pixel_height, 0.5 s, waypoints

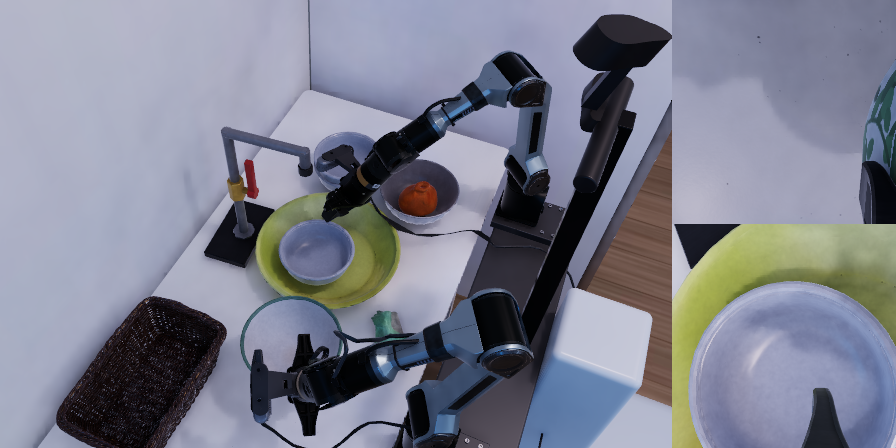R -1 1052 885, -50 86 6, 64 32 70, 42. L -69 1064 500, -27 88 40, -7 -43 90, 7. Camera 1186, 0 78 63, 100 0 0

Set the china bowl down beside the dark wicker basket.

R335212134500500500499 L298386115501500498493
